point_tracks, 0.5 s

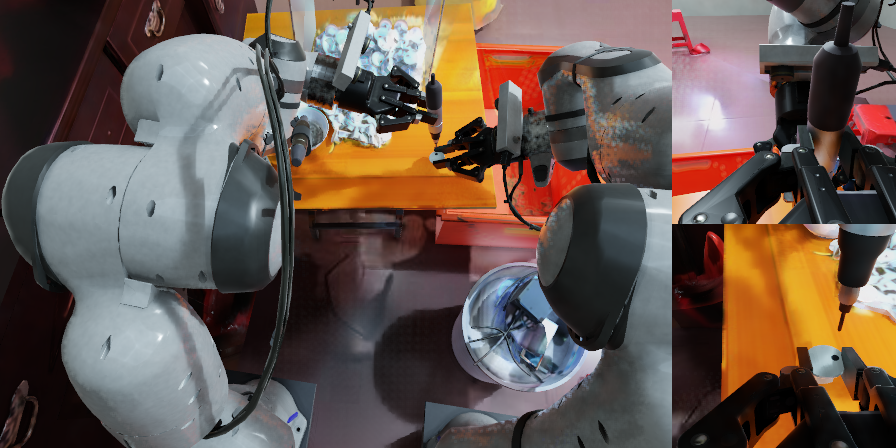R 215 -137 862, -78 9 62, 17 -92 35, 29. L 169 -200 746, 96 26 2, -24 90 -35, 26. Camera 1310, -7 -38 -92
0: (500.6, 144.7, 0.788)
1: (439.7, 167.6, 0.854)
2: (441.7, 146.7, 0.871)
10: (365.9, 93.1, 0.743)
11: (429.0, 121.9, 0.738)
12: (433.1, 100.8, 0.754)

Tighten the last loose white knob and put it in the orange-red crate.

0: (501.3, 140.6, 0.779)
1: (439.6, 158.0, 0.845)
2: (440.2, 149.5, 0.853)
10: (367.5, 98.8, 0.760)
11: (430.4, 121.1, 0.759)
12: (432.1, 112.1, 0.766)
